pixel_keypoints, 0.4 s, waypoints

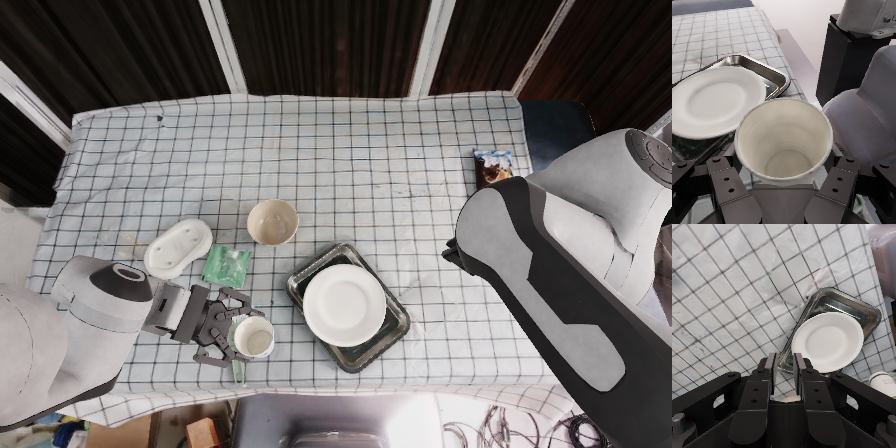R 198 41 650, -28 31 91, -49 77 -41, 16. L -158 216 748, 79 41 45, -26 89 -37, 67. Camera 865, -1 -40 -92

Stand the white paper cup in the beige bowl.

R665505501621526499614548502 L371481533414559523435503521
